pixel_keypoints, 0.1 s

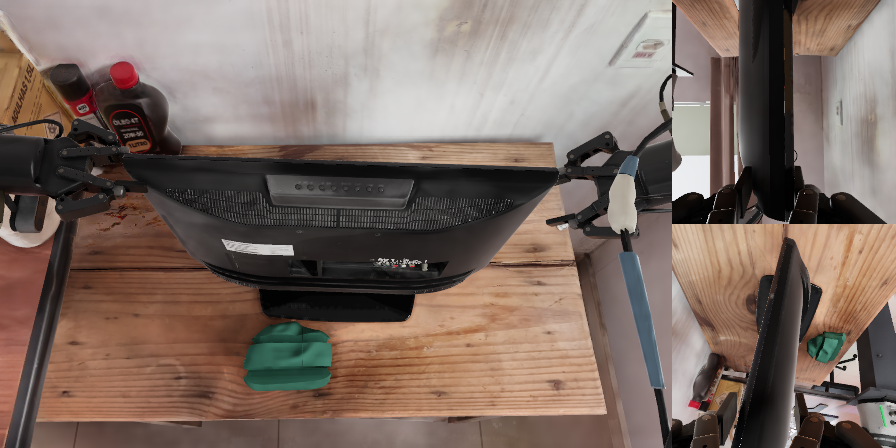R 294 -29 708, -76 24 61, 7 96 -28, 52. L -257 -67 679, 98 5 20, -3 -92 38, 38. Camera 975, 0 -40 -92

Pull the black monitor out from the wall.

R815426489711429490720500492 L206415497306416487304437508
